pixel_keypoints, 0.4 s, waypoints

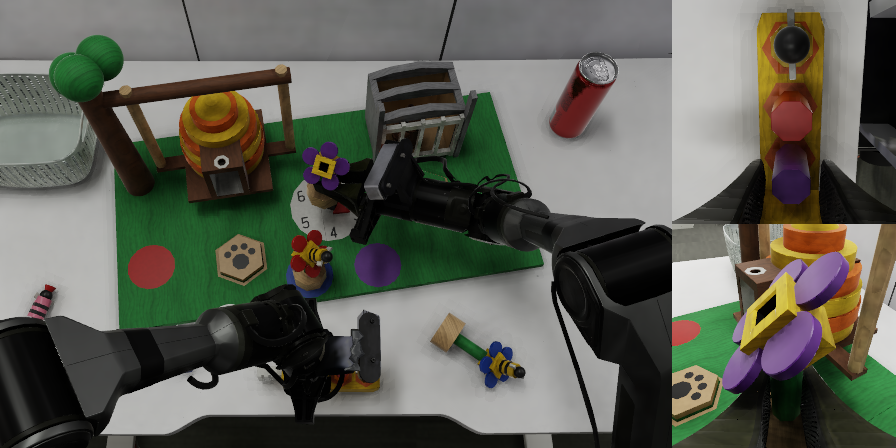R -13 -58 866, -92 -22 34, 34 -86 38, 15. L -28 188 839, 7 41 91, -1 91 -41, 27. Camera 889, 0 -41 -91

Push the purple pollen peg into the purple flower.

R575462498486445502492426496 L469688507479747507479696505
